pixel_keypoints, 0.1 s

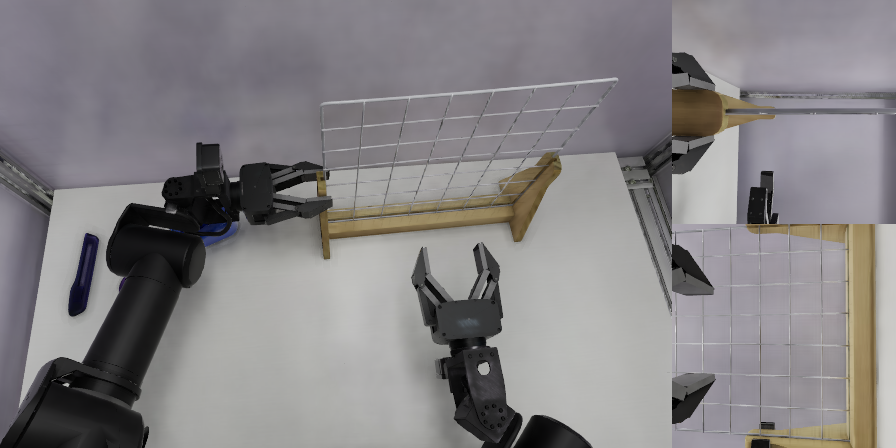R 158 38 653, -8 -93 37, -100 8 -3, 70. L -21 -55 723, 99 -10 3, 10 92 -37, 40. Camera 816, 0 -37 -93

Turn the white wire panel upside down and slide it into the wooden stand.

R630669500645534499584542500 L409458500487455510486438490
